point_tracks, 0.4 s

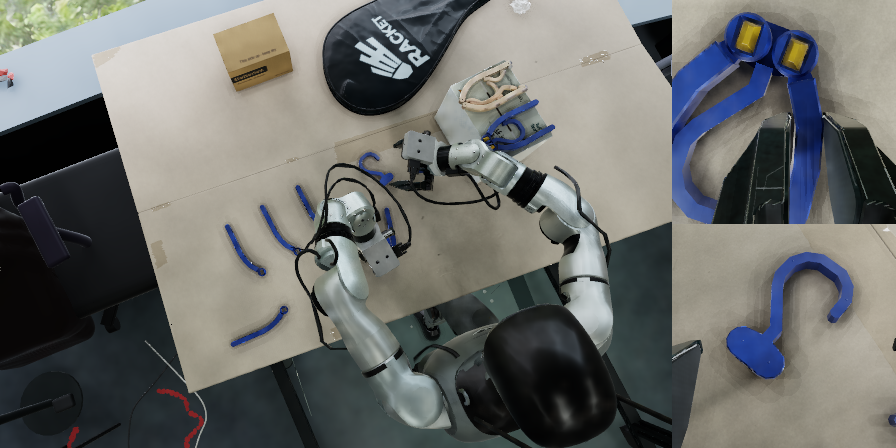R 122 -119 924, -75 2 66, 13 -97 18, 76. L 71 68 930, 21 53 82, -86 50 -10, 12. Camera 942, 0 -18 -98
0: (451.0, 158.4, 0.844)
1: (394.0, 188.0, 0.915)
2: (399.2, 142.7, 0.932)
10: (361.0, 226.6, 0.831)
11: (364.1, 261.3, 0.928)
12: (377.5, 253.5, 0.931)

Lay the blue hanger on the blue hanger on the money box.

0: (451.4, 158.4, 0.844)
1: (394.3, 188.0, 0.915)
2: (399.6, 142.7, 0.933)
10: (360.8, 226.5, 0.831)
11: (360.3, 262.9, 0.928)
12: (379.4, 251.9, 0.933)
